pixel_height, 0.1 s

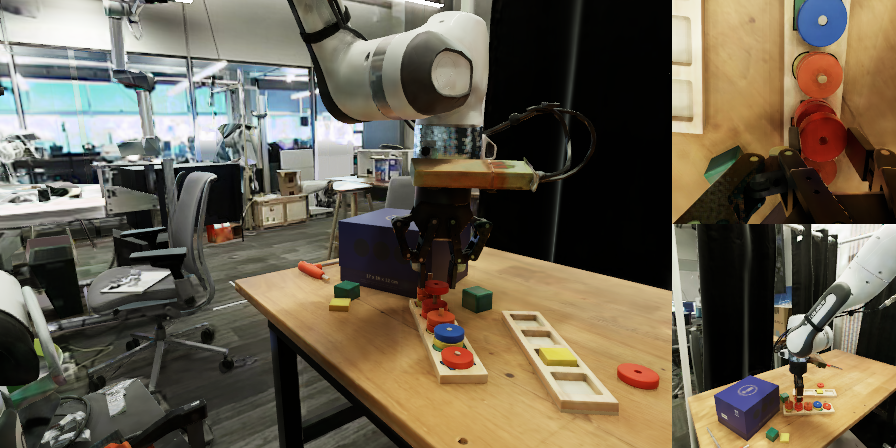R 139 200 548, -5 100 0, -100 -4 2, 35. Camera 269, -1 20 98, 100 3 0

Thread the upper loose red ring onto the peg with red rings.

R436283065500500500465
